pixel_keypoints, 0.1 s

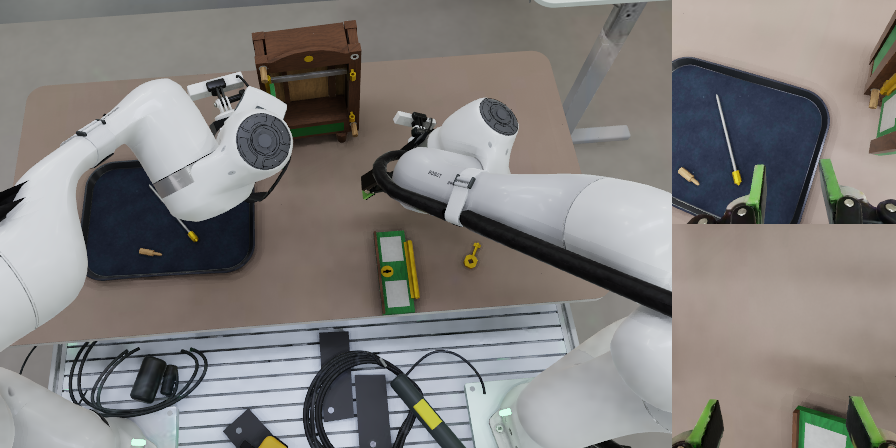R 91 -50 1214, -43 32 85, 90 11 41, 85. L -185 -119 1082, -29 -6 95, 89 -37 25, 36. Camera 1156, -1 -43 -90

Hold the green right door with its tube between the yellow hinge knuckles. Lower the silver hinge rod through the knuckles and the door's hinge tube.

R580446483527480491574487483 L400426519405414517372435515
